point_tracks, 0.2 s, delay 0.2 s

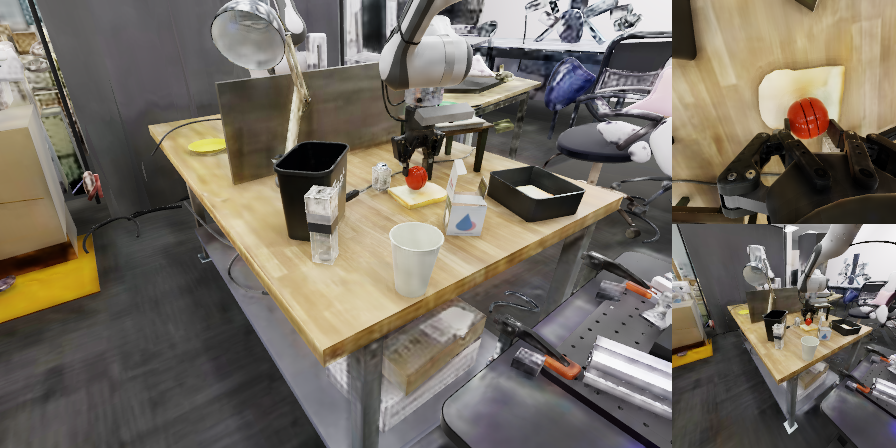R 207 -139 980, 2 87 50, -94 19 -29, 54. Camera 444, -3 -87 -50
0: (419.6, 124.3, 0.920)
1: (427.7, 168.4, 0.991)
2: (403.0, 172.6, 0.969)

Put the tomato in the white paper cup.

0: (421.6, 109.0, 0.849)
1: (423.4, 158.8, 0.913)
2: (411.4, 160.8, 0.903)
